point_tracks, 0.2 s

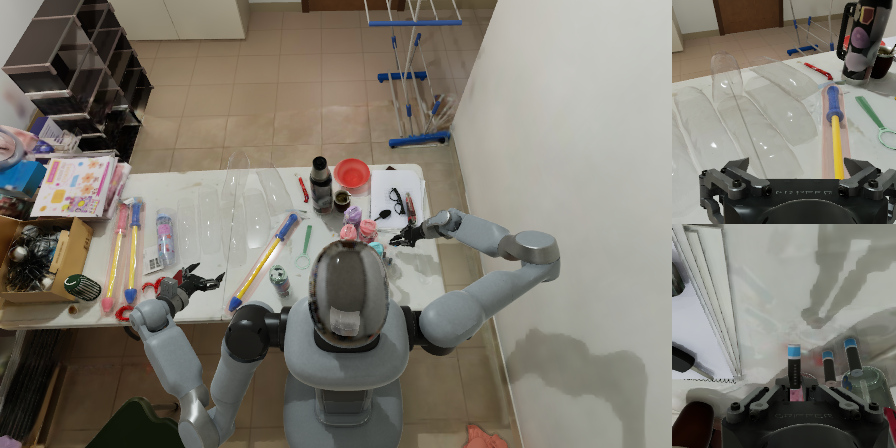R 229 77 1490, -62 29 73, -8 90 -43, 14. L -444 156 1303, 30 -39 87, 93 31 -18, 102. Camera 1410, -1 -48 -88
0: (414.2, 234.7, 1.403)
1: (391.7, 238.8, 1.498)
2: (391.6, 246.4, 1.483)
10: (191.3, 285.3, 1.198)
11: (227.7, 272.9, 1.292)
12: (198.1, 261.8, 1.314)

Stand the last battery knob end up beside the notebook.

0: (421.0, 241.1, 1.405)
1: (395.6, 243.9, 1.489)
2: (395.2, 248.3, 1.481)
